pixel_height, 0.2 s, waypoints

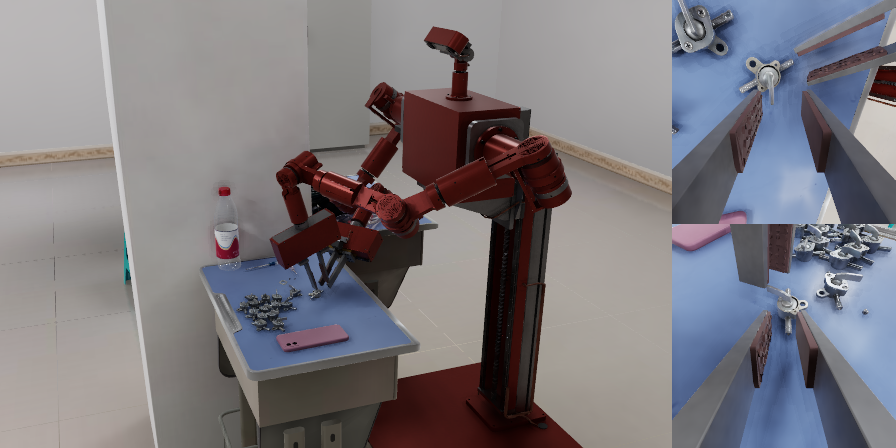R -24 800 1763, -44 59 -68, -84 0 55, 18. L -40 779 1717, 24 95 20, 82 -31 47, 28. Camera 830, 0 34 94, 100 0 0

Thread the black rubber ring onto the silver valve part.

R334278035506498480499 L316274062509505511501
